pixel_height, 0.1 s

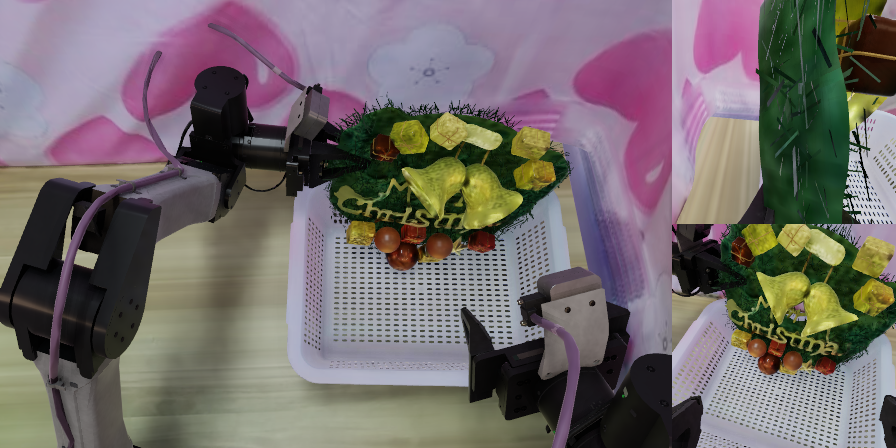R 170 550 127, -22 50 84, 97 0 25, 89. L 31 665 347, 99 5 -9, -7 -22 -97, 12. Camera 839, 0 93 36, 100 0 0

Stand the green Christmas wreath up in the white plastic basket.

R516309289500500500501 L359156170500498501488
